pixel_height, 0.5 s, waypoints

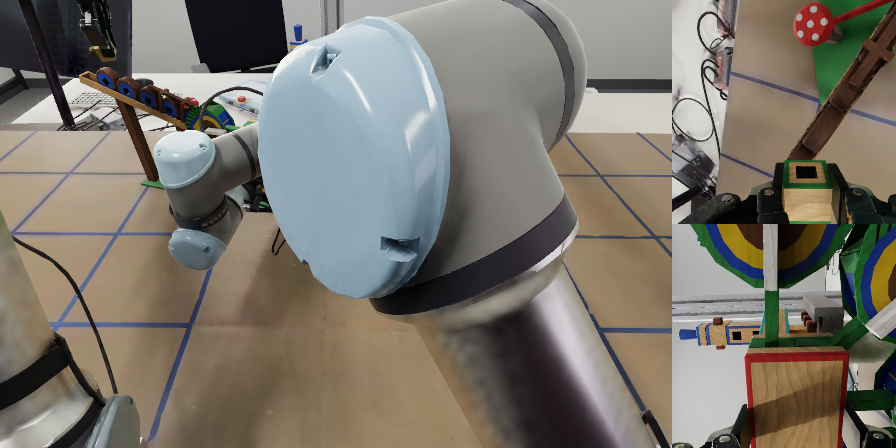R -156 400 691, 17 1 99, -1 100 -1, 63. L -463 240 812, -16 94 31, 20 34 -92, 32. Camera 587, 0 67 75, 100 1 0

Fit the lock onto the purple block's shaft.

R262146187500500499461 L123041350498508503468
